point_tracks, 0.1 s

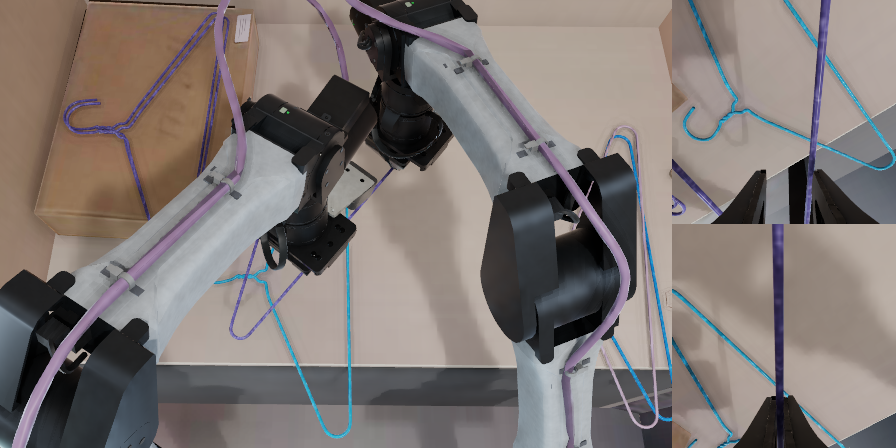R 78 -79 784, 2 39 92, 78 57 -26, 3. L -38 30 722, -1 38 92, 78 59 -23, 23. Camera 836, 0 -38 -93
0: (406.5, 106.1, 0.674)
1: (390.8, 155.5, 0.787)
2: (405.7, 165.5, 0.781)
10: (297.9, 207.3, 0.611)
11: (317.2, 261.3, 0.717)
12: (288.3, 238.8, 0.727)

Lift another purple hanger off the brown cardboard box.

0: (442.7, 109.0, 0.682)
1: (421.7, 158.6, 0.795)
2: (435.5, 166.3, 0.790)
10: (273.0, 189.0, 0.608)
11: (297.5, 246.0, 0.713)
12: (265.8, 225.8, 0.723)
